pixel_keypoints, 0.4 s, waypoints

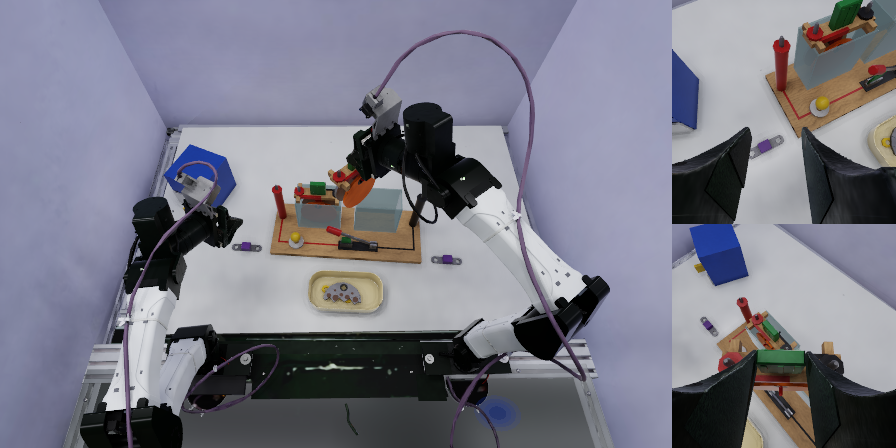R 44 -146 746, -65 -43 63, 73 -60 34, 40. L -239 -17 838, 49 -53 69, 86 42 -28, 43. Camera 942, 0 -50 -86

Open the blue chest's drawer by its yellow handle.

R566431511520398523539385511 L331534501386505506364485510
